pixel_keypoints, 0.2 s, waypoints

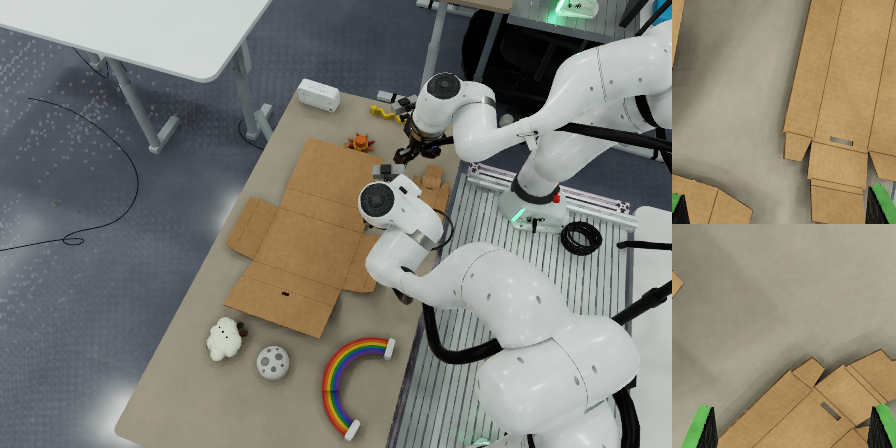R 222 -182 1332, -4 31 95, 88 -44 18, 78. L 156 -13 1238, 21 8 97, 98 -8 -20, 89. Camera 1169, 0 -51 -86

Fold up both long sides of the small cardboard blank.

R591371504565412505599396501 L556472518585479507545484518
